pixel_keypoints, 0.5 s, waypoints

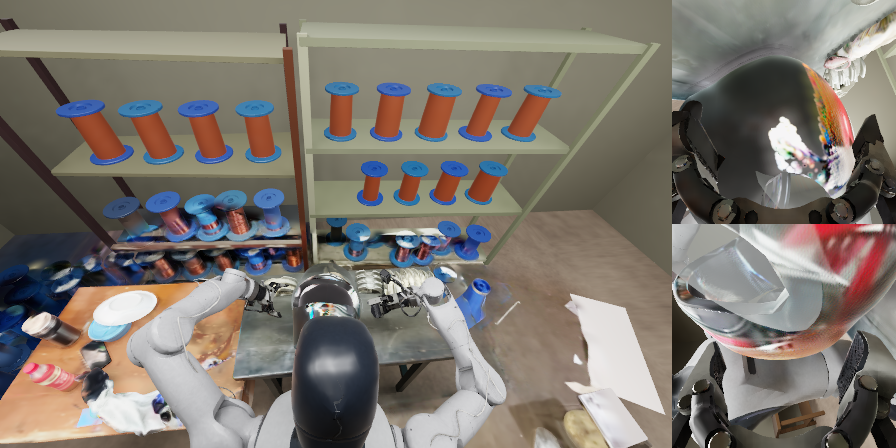R 131 323 979, -96 26 8, 23 57 79, 101. L -219 326 1073, 66 44 61, 20 -88 43, 116. Camera 1123, 3 -70 -71

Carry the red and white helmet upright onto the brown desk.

R563614503531617496534633505 L426605504454593503445641503
